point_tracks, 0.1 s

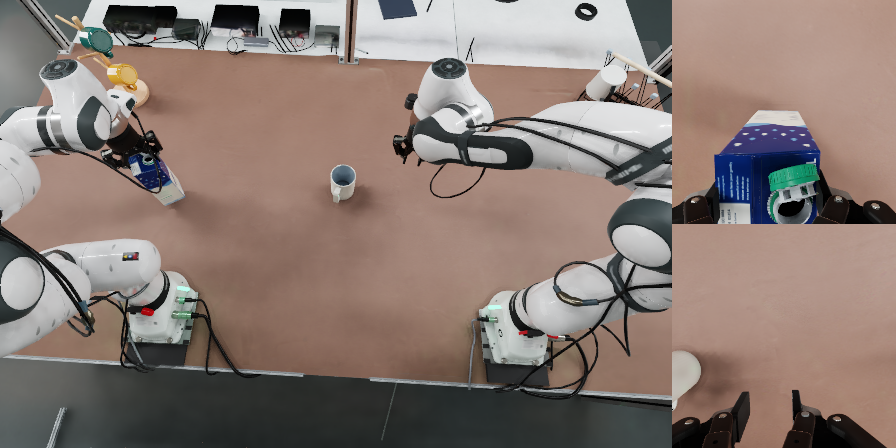R 223 -185 1051, -1 37 93, 98 20 -7, 40. L -544 -172 1025, -1 37 93, 88 -44 18, 70. Camera 1117, 1 -37 -93
0: (421.4, 136.1, 0.940)
1: (401.9, 158.9, 1.053)
2: (422.3, 162.6, 1.049)
10: (123.0, 139.4, 0.914)
11: (161.0, 157.5, 1.034)
12: (130.3, 170.5, 1.017)

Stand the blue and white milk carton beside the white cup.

0: (421.4, 136.1, 0.940)
1: (401.9, 158.8, 1.053)
2: (422.2, 162.5, 1.049)
10: (124.1, 139.5, 0.915)
11: (155.3, 160.5, 1.031)
12: (138.3, 167.7, 1.022)
